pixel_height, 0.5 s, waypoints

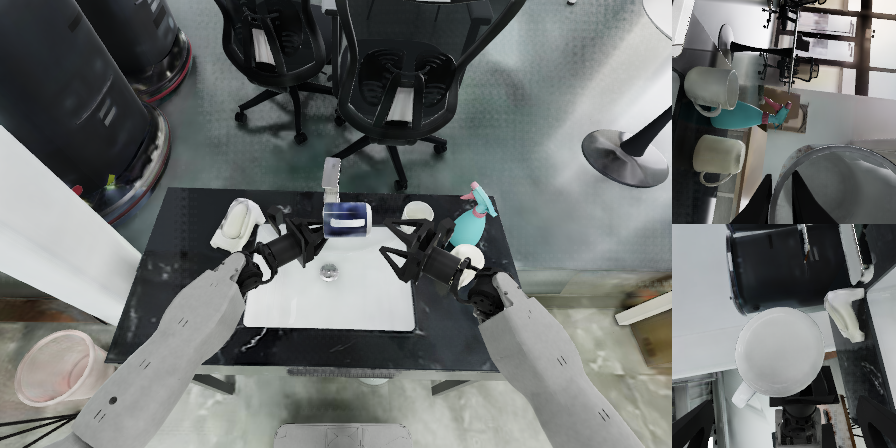R 117 579 332, -82 9 57, 0 99 -15, 88. L 1 618 383, 82 8 56, 1 -99 12, 12. Base. Head 0 58. Camera 814, 2 85 53, 100 -2 0

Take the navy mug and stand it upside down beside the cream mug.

R362223233500499500502 L330226197500500500488 B500500500
